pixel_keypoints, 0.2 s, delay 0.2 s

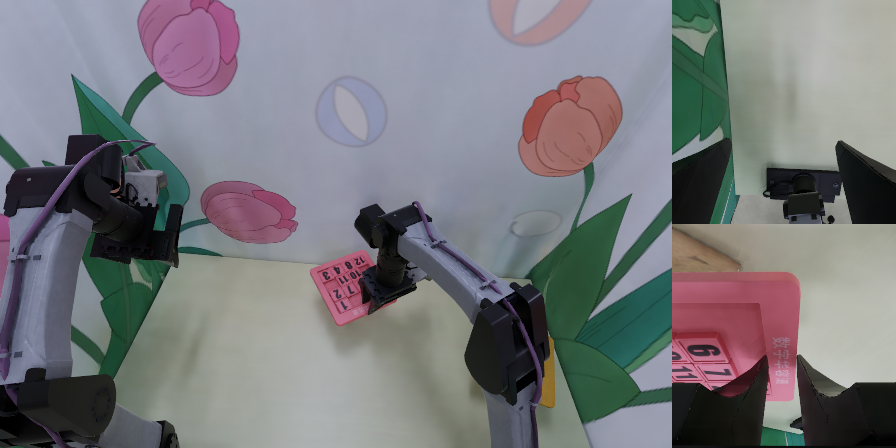R 78 180 779, 0 67 74, 43 67 -61, 23. L -341 63 643, 1 28 96, 100 6 -3, 87. Camera 815, 1 -71 -71

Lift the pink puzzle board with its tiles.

R526577538522617521524629537 L276528500
